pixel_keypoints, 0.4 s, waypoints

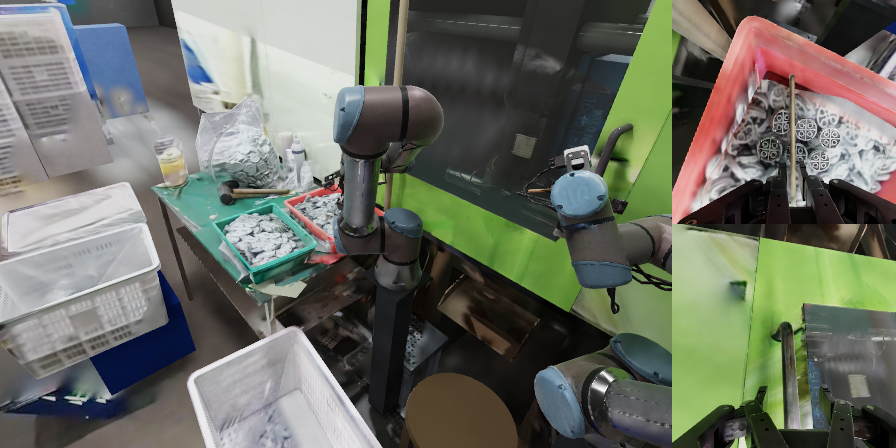R 571 -61 835, 60 -4 80, -75 -37 54, 59. L 36 -42 1410, -9 80 59, -48 48 -73, 16. Camera 823, 0 -83 -56

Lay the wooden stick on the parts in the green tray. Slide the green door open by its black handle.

R746460526764467529735455516 L512449507507492510510487504
